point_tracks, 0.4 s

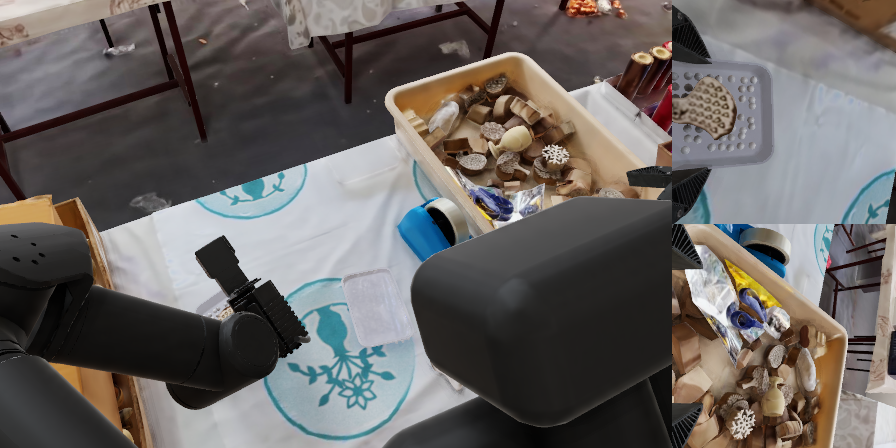R 427 -48 913, -55 -12 83, 73 -55 40, 108. L -160 165 928, -32 20 93, 77 -52 37, 90. Camera 880, 0 -59 -80
0: (680.0, 200.7, 0.814)
1: (579.4, 215.7, 0.887)
2: (622.4, 173.4, 0.938)
10: (251.1, 322.5, 0.816)
11: (265.3, 305.8, 0.948)
12: (209.3, 345.0, 0.907)

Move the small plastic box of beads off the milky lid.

10: (288.6, 343.9, 0.806)
11: (304.6, 327.4, 0.934)
12: (249.3, 353.3, 0.908)
